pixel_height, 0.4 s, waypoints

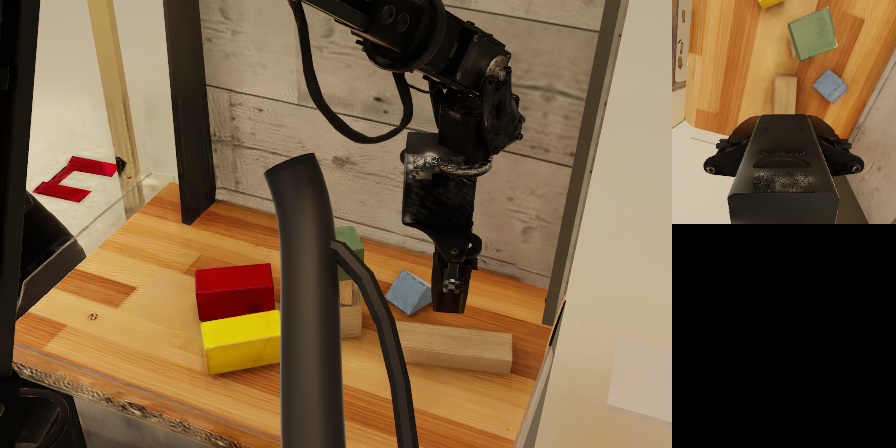R 81 375 450, 0 100 -1, 13 1 99, 42. Camera 453, 0 59 81, 100 0 0

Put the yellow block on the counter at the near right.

R300232116503472500500
